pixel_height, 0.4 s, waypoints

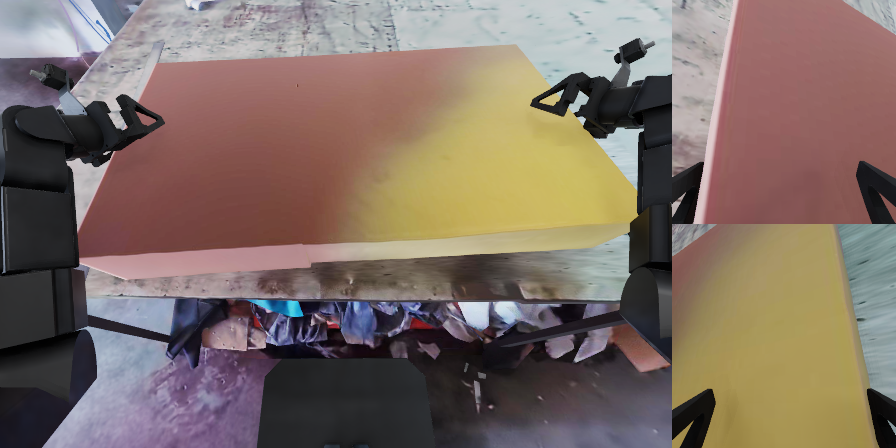R 437 364 475, -37 63 69, 89 46 6, 100. L -378 357 413, 24 62 75, 89 -45 8, 100. Base. Camera 503, -1 86 50, 100 1 0

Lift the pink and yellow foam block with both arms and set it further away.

R561087174504502499500 L138101183505503500500 B500500500
